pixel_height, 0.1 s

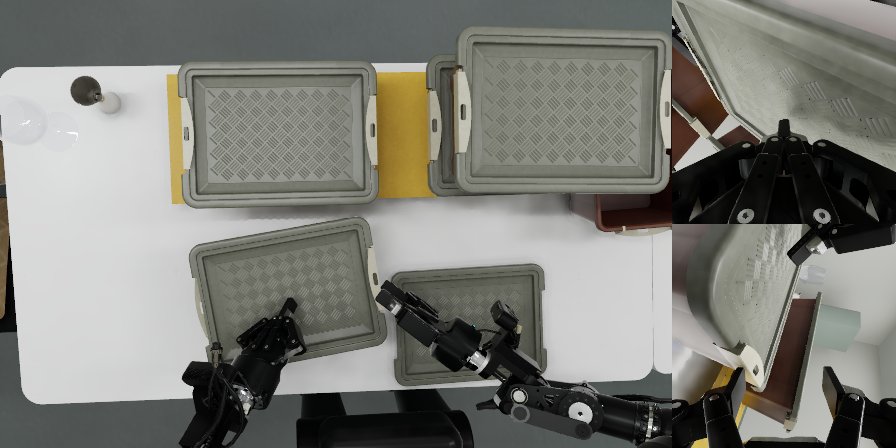R 148 871 -151, -79 18 58, -25 -97 -4, 67. L -1 891 -178, 41 63 66, -77 63 -12, 0. Camera 1033, 8 100 -5, 100 -8 0

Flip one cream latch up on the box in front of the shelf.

R380292166500500501499 L288309137497499501500
